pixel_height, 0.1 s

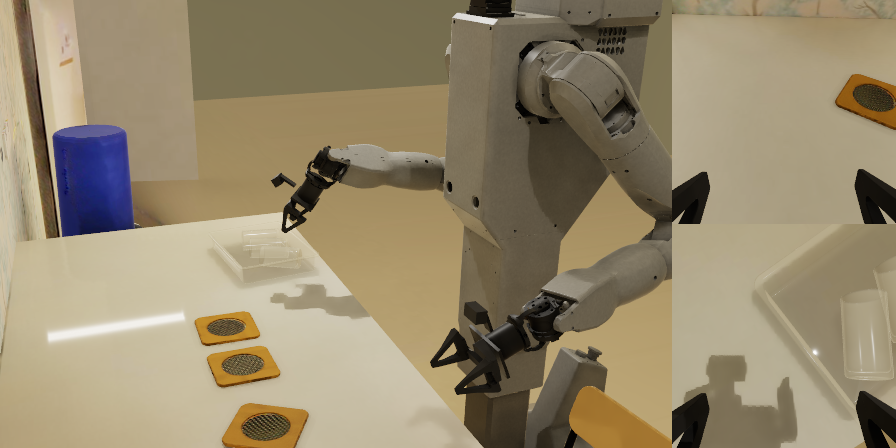R -129 722 1988, -52 85 11, 20 0 98, 89. L 201 725 1195, -87 38 -32, -34 0 94, 89. Base. Head 0 38. Camera 912, 0 34 94, 100 0 0

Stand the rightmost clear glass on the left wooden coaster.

R289223190500500500500 L448375187 E472545
